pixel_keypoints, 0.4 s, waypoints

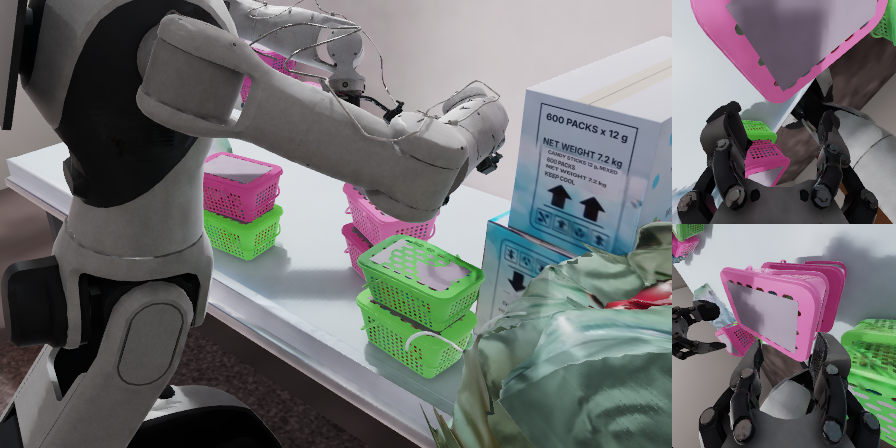R 165 -57 1320, -23 43 87, 33 88 -34, 56. L 27 -128 1455, 3 100 3, -7 3 -100, 81. Camera 833, -1 -87 -49

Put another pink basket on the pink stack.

R551383523521410517539454522 L450313499461394505455399499
